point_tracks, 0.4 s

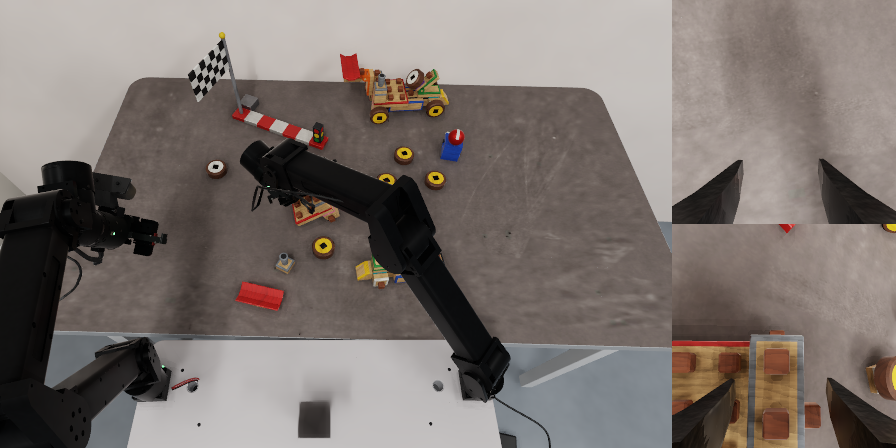R -49 -93 940, 29 -9 95, 87 -39 -30, 54. L -361 23 758, 8 11 99, 98 17 -10, 44. Camera 836, 1 -52 -86
0: (294.6, 182.9, 0.825)
1: (301.0, 189.9, 0.951)
2: (328.5, 176.5, 0.929)
10: (98.9, 230.7, 0.639)
11: (157.3, 239.7, 0.754)
12: (125.3, 233.7, 0.761)

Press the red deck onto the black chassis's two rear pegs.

0: (294.3, 183.2, 0.828)
1: (310.1, 185.4, 0.945)
2: (317.6, 181.8, 0.940)
10: (98.9, 230.7, 0.639)
11: (157.4, 239.9, 0.754)
12: (125.1, 233.7, 0.761)
